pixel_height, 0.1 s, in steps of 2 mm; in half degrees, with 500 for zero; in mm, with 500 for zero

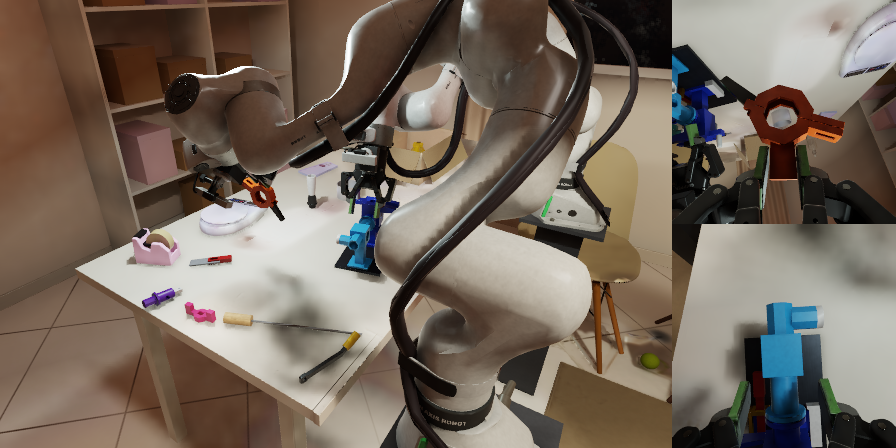R 68 494 967, -14 92 -37, -94 0 35, 57. L -171 376 907, 20 70 68, -88 -18 44, 23. Camera 642, 0 48 88, 100 1 0

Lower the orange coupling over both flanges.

R364213074500500500499 L259205103494472477477
